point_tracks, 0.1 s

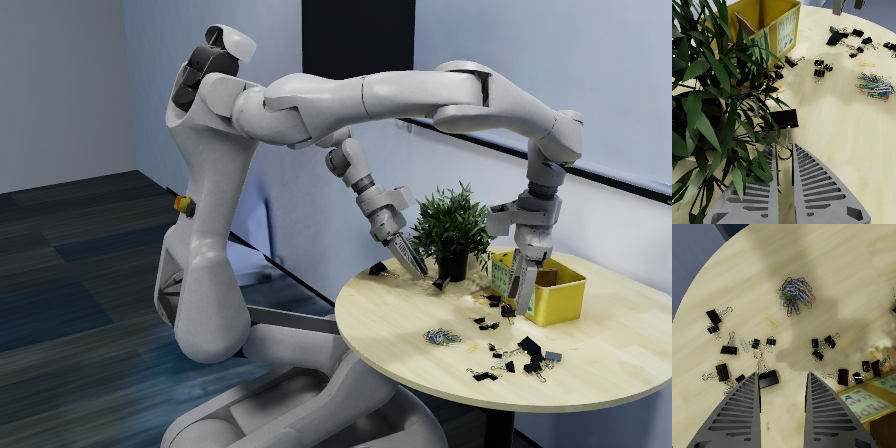R 376 159 1651, -11 91 39, -5 -40 92, 62. L 205 118 1930, 54 84 -4, -53 30 -80, 19. Base. Camera 819, 0 -94 -34
0: (528.4, 248.2, 1.604)
1: (521.9, 310.1, 1.613)
2: (511.8, 290.8, 1.689)
10: (393.5, 230.8, 1.935)
11: (416.6, 275.2, 1.915)
12: (423.7, 269.7, 1.946)
base: (0.000, 0.000, 0.000)

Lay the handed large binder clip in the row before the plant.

0: (541.1, 258.9, 1.599)
1: (540.6, 321.8, 1.602)
2: (522.5, 303.2, 1.678)
10: (394.5, 235.5, 1.942)
11: (418.7, 278.8, 1.927)
12: (423.3, 275.1, 1.948)
